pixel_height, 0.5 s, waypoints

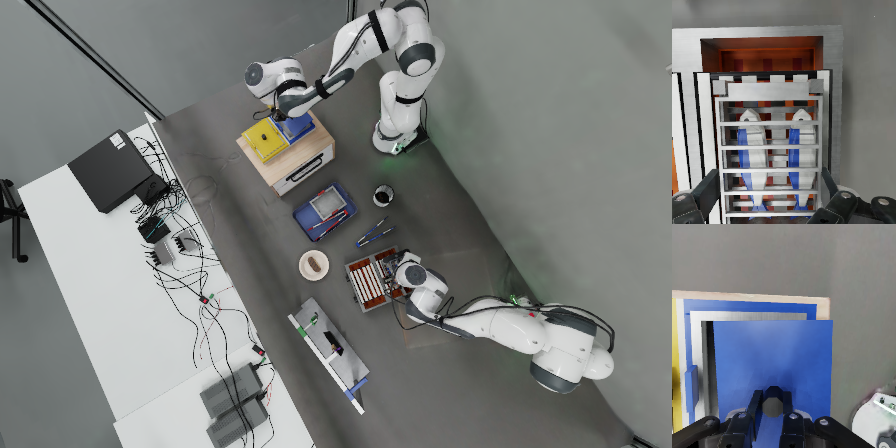R -178 1187 660, 22 96 17, 74 -28 61, 18. L 268 1399 7, 0 100 1, 93 0 37, 78. Camera 1479, 0 99 17, 100 0 0

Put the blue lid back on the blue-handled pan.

R289118283499503503482 L396275080500500500460
